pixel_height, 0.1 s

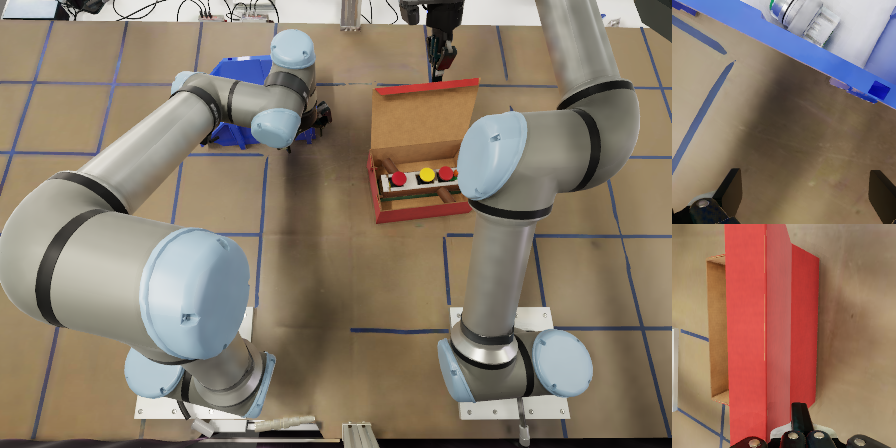R 243 721 590, 7 85 -53, -12 53 84, 0. L -71 827 485, -1 100 0, 85 1 53, 87. Camera 959, 1 95 31, 100 -1 0

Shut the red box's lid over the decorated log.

R437080239500500500499 L304142132500500500501
